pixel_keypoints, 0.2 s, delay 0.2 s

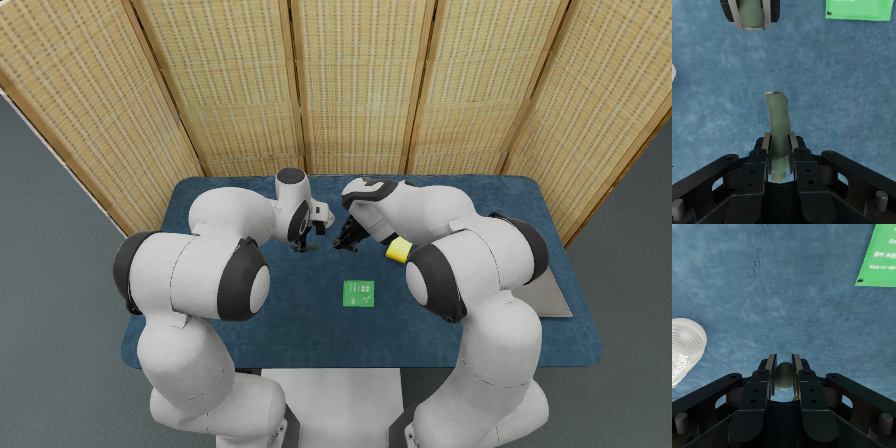R 11 59 1181, -58 45 68, -3 82 -56, 15. L -106 68 1163, 1 57 82, -1 82 -57, 14. Camera 1111, -1 -57 -82

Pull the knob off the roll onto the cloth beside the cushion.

R533504490510526486509534493 L462500501466536505466528498
